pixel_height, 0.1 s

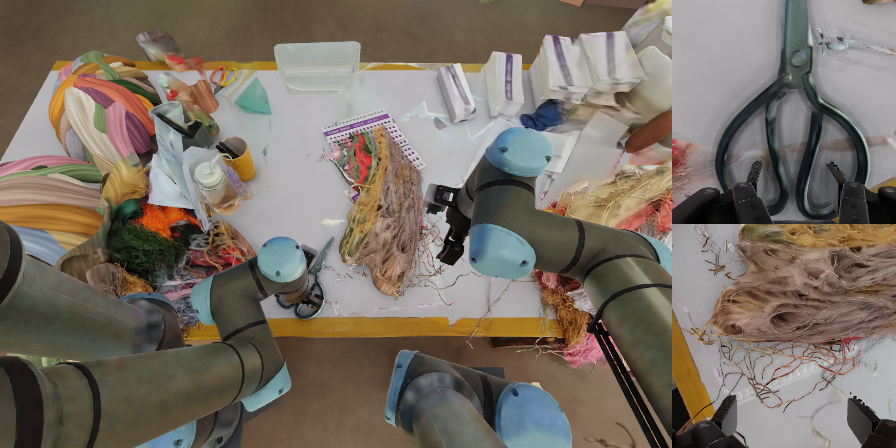R 248 641 261, 0 100 0, 35 0 94, 87. L -94 796 164, 0 100 0, 90 0 -43, 54. Camera 813, 0 91 42, 100 0 0

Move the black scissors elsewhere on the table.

R446240172500500500501 L299298016500500500501
